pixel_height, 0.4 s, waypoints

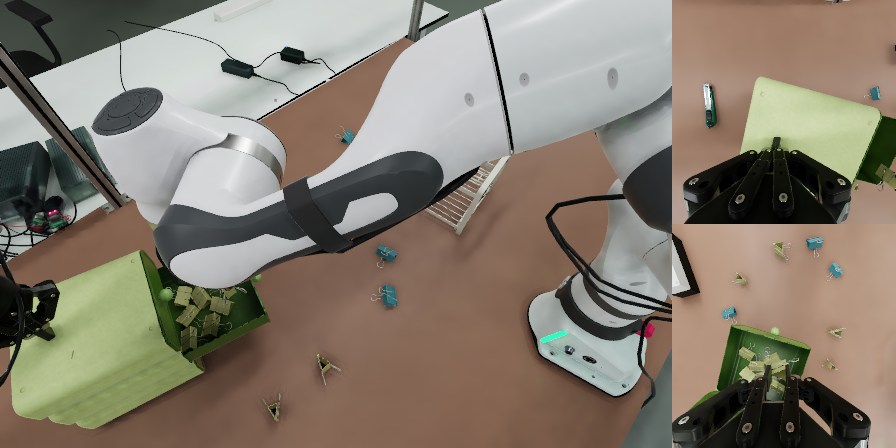R -193 570 274, 1 100 0, 73 0 -69, 26. L -437 546 173, 1 100 0, 72 -1 69, 0. Camera 780, 0 83 56, 100 0 0

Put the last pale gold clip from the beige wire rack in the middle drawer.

R217302155500501500474 L049334225500500500499
